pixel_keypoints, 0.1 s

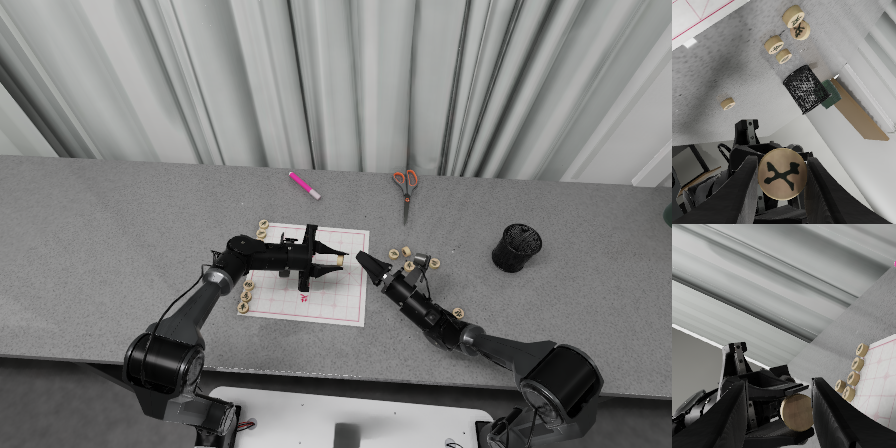R 61 75 850, -74 -62 24, 17 18 97, 36. L 3 80 868, 90 11 41, 14 -99 -5, 25. Camera 905, 0 -57 -82

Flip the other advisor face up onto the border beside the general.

R583599485540538492544541492 L446550502498546509494569512
